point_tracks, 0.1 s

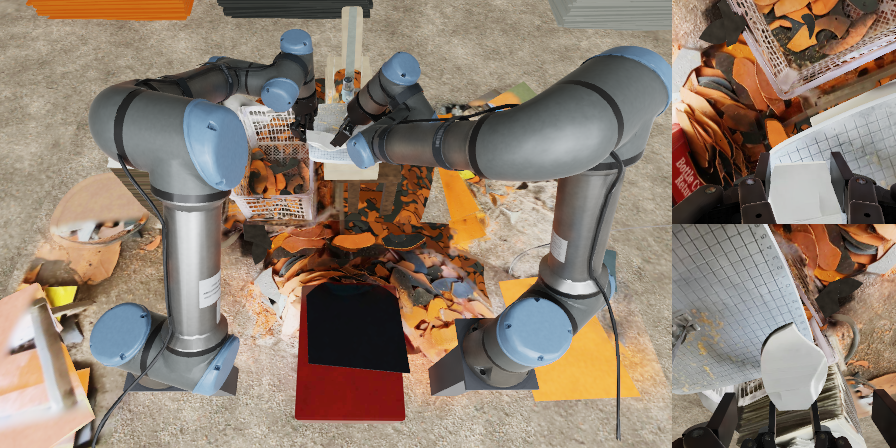R 10 -258 1082, -44 25 86, -41 80 -44, 88. L -89 -274 1152, 1 48 88, 41 -80 44, 43. Camera 936, -2 -49 -87
0: (360.4, 112.0, 0.978)
1: (346.9, 120.6, 1.105)
2: (331.7, 146.8, 1.058)
10: (303.5, 103.5, 1.047)
11: (311.3, 126.5, 1.166)
12: (302.0, 140.9, 1.138)

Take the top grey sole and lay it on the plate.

0: (357.6, 111.7, 0.982)
1: (344.4, 120.3, 1.109)
2: (329.1, 146.4, 1.061)
10: (303.5, 103.6, 1.047)
11: (308.4, 131.1, 1.157)
12: (305.0, 136.3, 1.147)
